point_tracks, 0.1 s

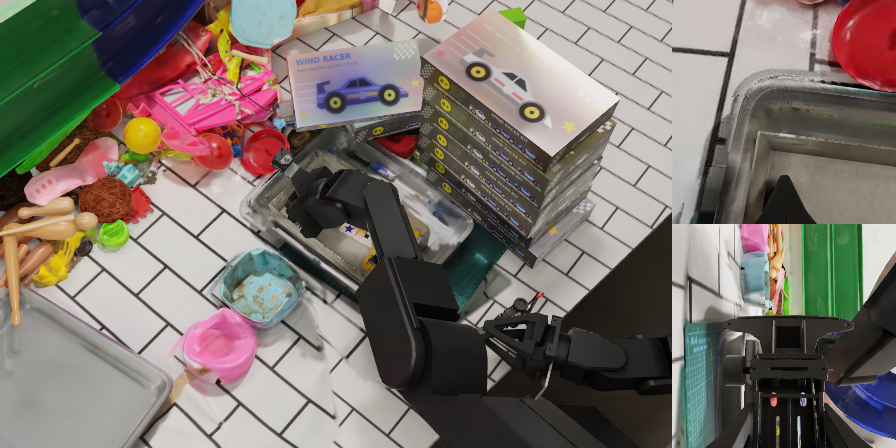R 226 159 1145, -95 -26 16, 0 -51 -86, 35. L -75 -29 1299, -56 7 83, 54 -72 43, 0. Camera 1151, 0 -51 -86
0: (571.2, 355.9, 1.126)
1: (486.5, 339.6, 1.169)
2: (492.8, 324.9, 1.121)
10: (330.9, 199.7, 1.199)
11: (294.5, 202.5, 1.303)
12: (287.7, 211.0, 1.294)

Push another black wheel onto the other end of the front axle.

0: (571.3, 356.0, 1.125)
1: (488.5, 335.1, 1.153)
2: (490.7, 329.8, 1.136)
10: (332.0, 206.0, 1.211)
11: (296.7, 209.4, 1.315)
12: (290.0, 218.0, 1.306)
